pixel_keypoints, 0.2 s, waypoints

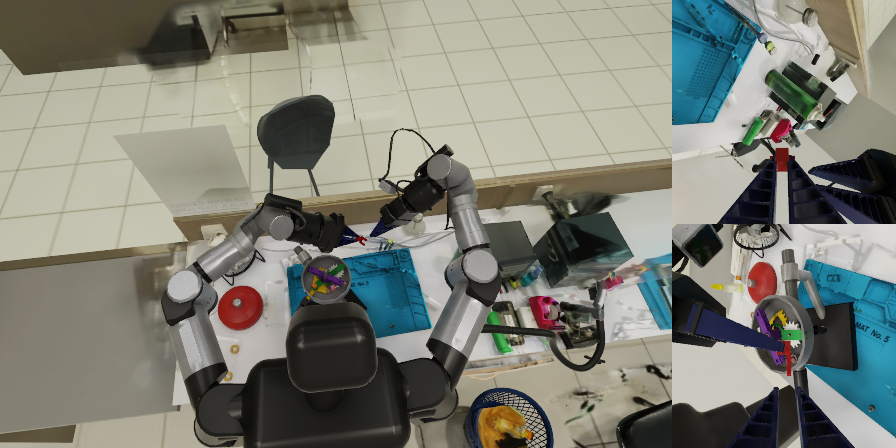R 111 30 1113, -67 52 53, 63 2 78, 16. L 60 42 1140, 79 15 60, 38 -88 -28, 11. Camera 1323, -2 -51 -86

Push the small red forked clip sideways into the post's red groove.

R570483500534514497543515503 L488513500521516501519525499
